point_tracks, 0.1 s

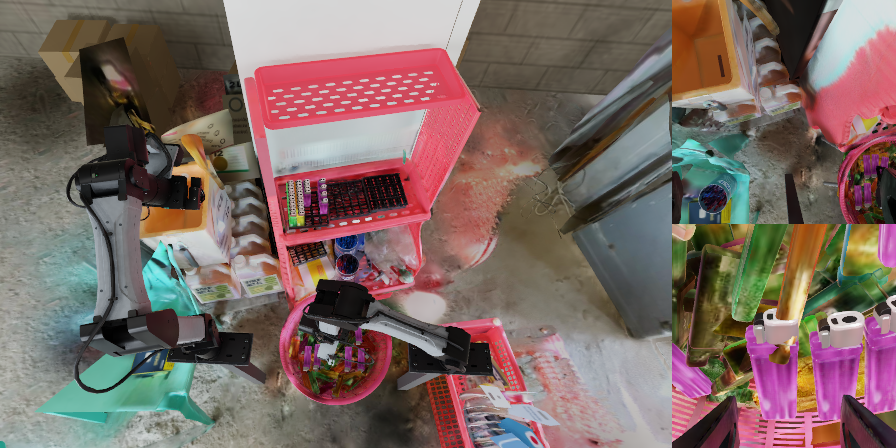R -4 367 1261, 5 24 97, -96 -24 11, 51. L -351 -65 808, 4 2 100, 100 5 -4, 98. Camera 981, 0 -48 -88
0: (333.0, 330.8, 1.145)
1: (344.8, 332.0, 1.258)
2: (325.1, 326.4, 1.265)
10: (149.4, 189.0, 0.688)
11: (205.1, 196.2, 0.806)
12: (153.1, 193.9, 0.811)

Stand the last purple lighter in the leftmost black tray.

0: (336.3, 332.7, 1.152)
1: (348.0, 333.8, 1.263)
2: (329.9, 328.8, 1.272)
10: (149.4, 189.0, 0.688)
11: (205.1, 196.1, 0.806)
12: (153.1, 193.7, 0.810)
